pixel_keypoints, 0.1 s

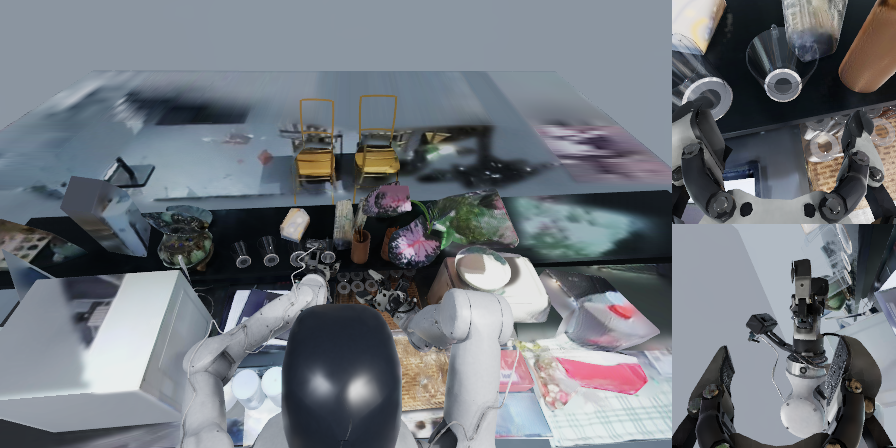R 94 193 1009, -69 -52 49, -38 85 36, 85. L -44 136 1118, 15 -34 93, 99 10 -12, 103. Camera 1196, -1 -68 -73

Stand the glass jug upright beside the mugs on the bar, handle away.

done
